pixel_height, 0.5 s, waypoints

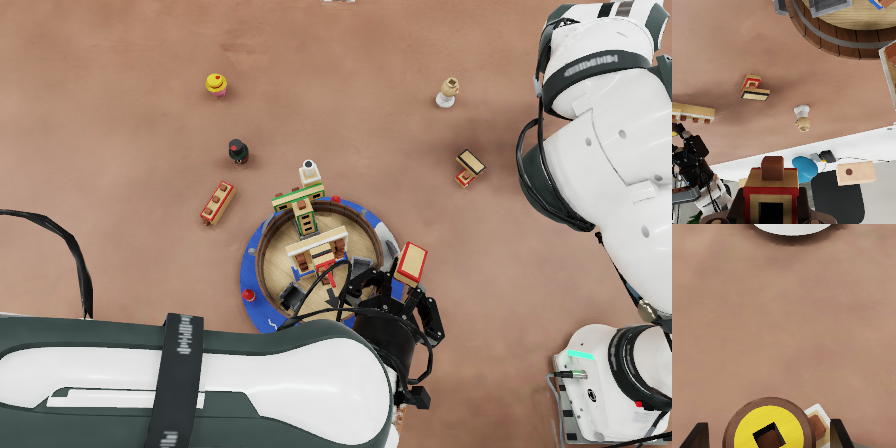R 551 777 381, 1 69 -72, -100 0 -1, 76. L 93 536 112, 34 54 77, -89 -9 46, 32. Camera 849, 0 95 32, 100 0 0

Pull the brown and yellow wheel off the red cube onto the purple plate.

R599148110508491514501 L404272313500500500469
